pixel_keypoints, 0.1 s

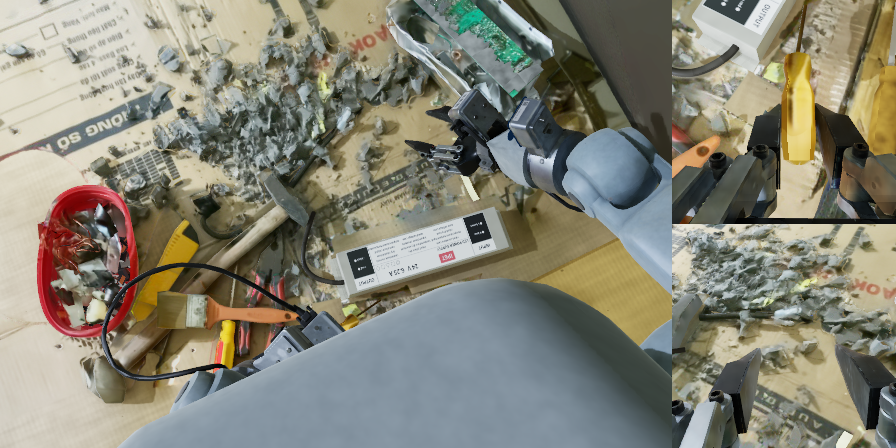R 116 -129 1132, -63 -25 74, 57 -79 22, 51. L -1 152 1126, 39 -16 91, 71 68 -19, 20. Camera 1189, 0 -27 -96

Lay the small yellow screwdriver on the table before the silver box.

R652382500571386500598331500 L504662513549651510539627508
